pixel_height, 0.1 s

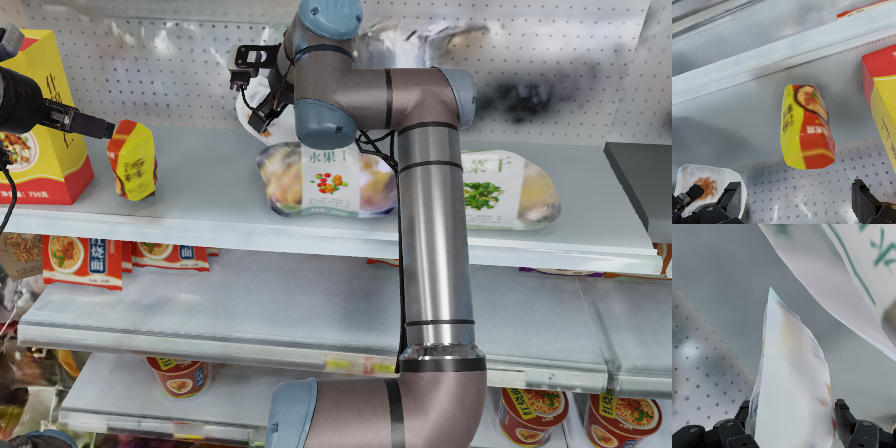R -108 427 898, -34 72 60, -59 33 -74, 67. L -363 376 757, 30 59 75, -90 -7 42, 87. Camera 877, 0 59 80, 100 0 0

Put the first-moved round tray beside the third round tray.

R245110465507480501460 L087123501500500500501
